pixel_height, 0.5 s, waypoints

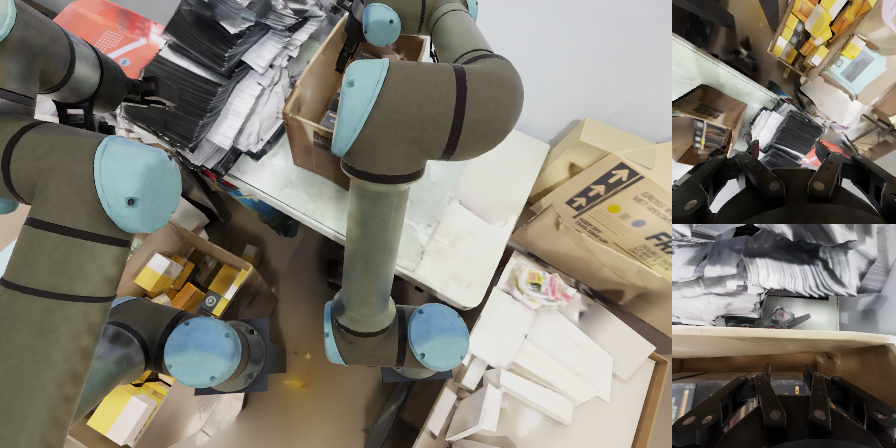R 39 740 797, -26 96 12, 42 0 91, 54. L -304 461 398, -3 88 47, -100 -1 -5, 87. Camera 871, 2 92 38, 100 -2 0

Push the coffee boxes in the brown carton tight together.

R344069107500500501499 L142105410500500500501
